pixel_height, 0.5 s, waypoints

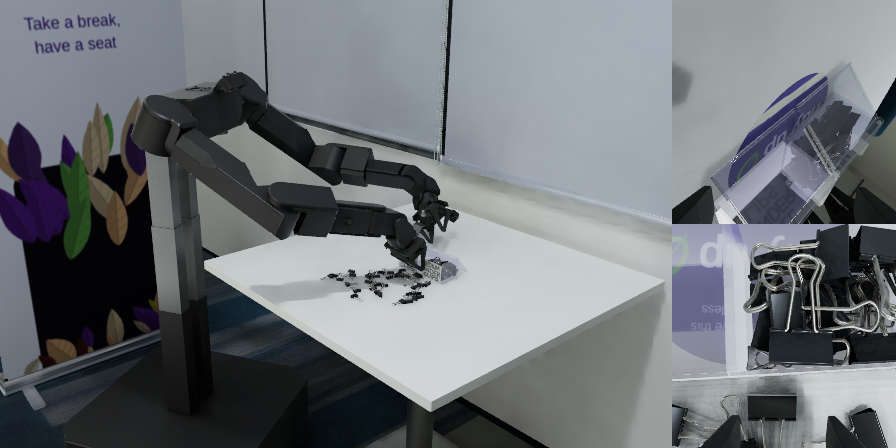R 216 759 1760, 44 84 32, 59 -1 -80, 36. L 293 744 1950, 13 56 -82, 50 -75 -44, 60. Camera 802, 0 34 94, 100 0 0

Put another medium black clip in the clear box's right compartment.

R415267035499499501501 L436234058500500500501
